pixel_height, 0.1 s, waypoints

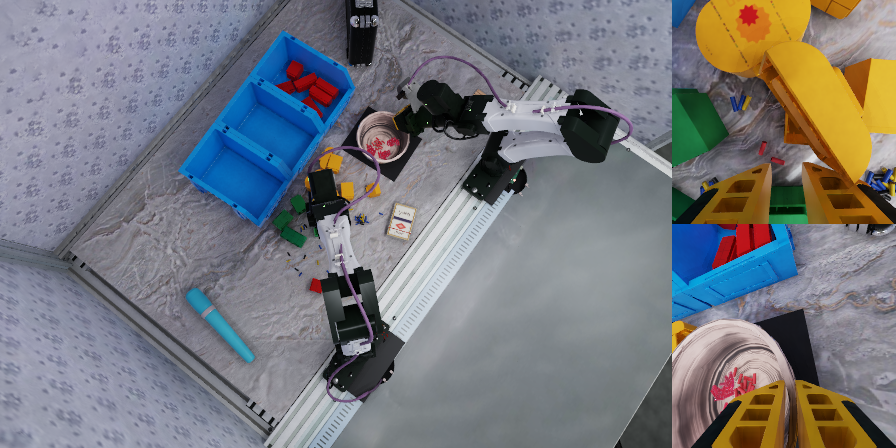R 169 1225 528, -65 72 26, 63 31 71, 6. L -16 1254 283, -4 97 26, 99 -1 16, 21. Camera 1290, 1 98 20, 100 -1 0

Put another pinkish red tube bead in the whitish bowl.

R398118065501500500495 L325215027497501500501
